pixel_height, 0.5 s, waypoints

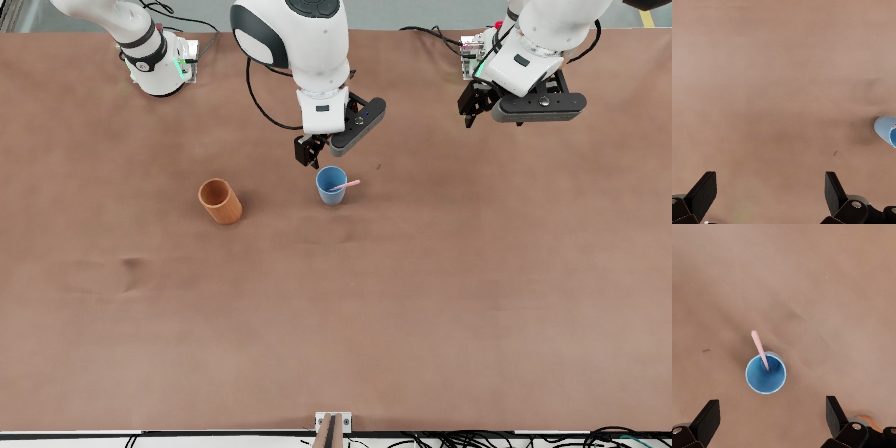R -21 719 427, 5 100 -5, -68 -1 -73, 89. L 279 629 431, 0 100 0, -100 0 -3, 89. Camera 1026, -1 94 35, 100 1 0

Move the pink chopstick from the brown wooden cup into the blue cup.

R331153308500500500499 L492123397500500500501
